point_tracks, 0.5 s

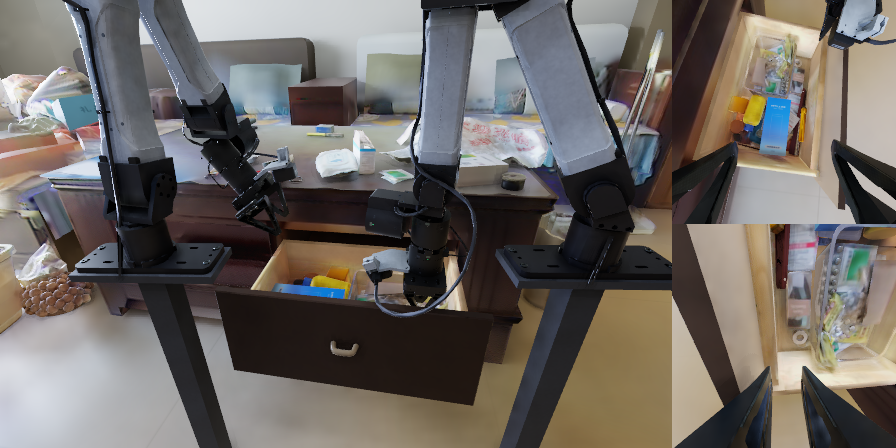R 154 146 617, 3 85 53, 19 -52 83, 32. L -117 -11 693, 61 73 30, -2 39 -92, 98. Camera 801, -3 -89 -45
0: (427.0, 250.8, 0.554)
1: (420.1, 314.3, 0.595)
2: (419.6, 293.7, 0.639)
10: (238.8, 173.4, 0.658)
11: (273.9, 230.4, 0.639)
12: (284.1, 208.8, 0.748)

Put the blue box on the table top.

0: (437.2, 230.4, 0.564)
1: (428.2, 297.0, 0.596)
2: (426.8, 279.0, 0.643)
10: (254.0, 206.1, 0.696)
11: (286.5, 261.3, 0.674)
12: (300.1, 233.7, 0.779)
